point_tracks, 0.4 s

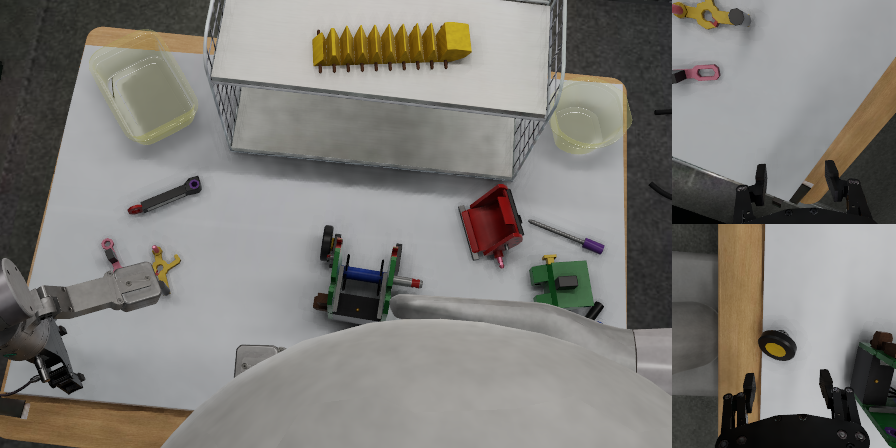R 7 191 920, -26 29 92, 0 -95 30, 61. L -323 156 956, -1 32 95, 44 85 -28, 55. Camera 1021, 0 -32 -95
0: (373.9, 378.6, 0.810)
1: (342.5, 427.1, 0.908)
2: (342.1, 355.2, 0.932)
10: (28.7, 336.5, 0.842)
11: (75.9, 383.7, 0.945)
12: (53.9, 327.1, 0.966)

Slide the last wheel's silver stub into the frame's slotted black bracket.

0: (371.1, 393.4, 0.814)
1: (334.6, 437.6, 0.912)
2: (344.4, 365.5, 0.938)
10: (28.8, 336.5, 0.842)
11: (75.8, 383.3, 0.945)
12: (54.0, 327.4, 0.966)
